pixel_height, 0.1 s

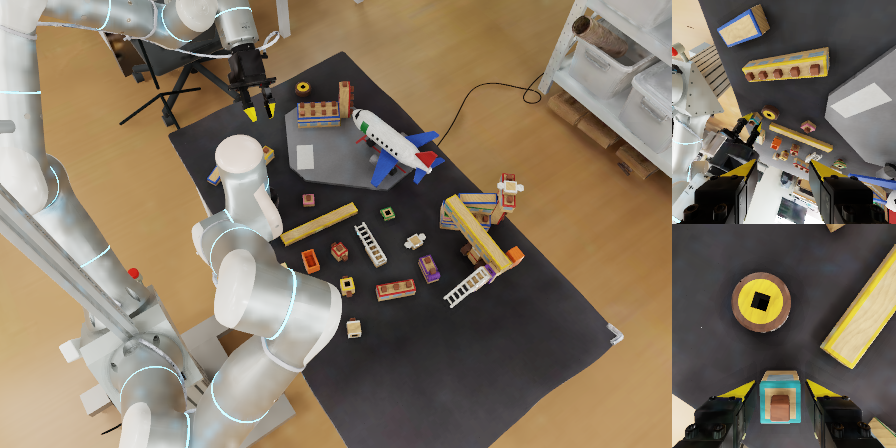R -202 1236 665, -1 100 0, 90 1 -43, 45. L -193 1073 954, 27 58 -77, 78 34 53, 45. Camera 1260, 0 87 50, 100 0 0

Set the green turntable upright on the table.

R259240026500500500501 L263116187500500500501
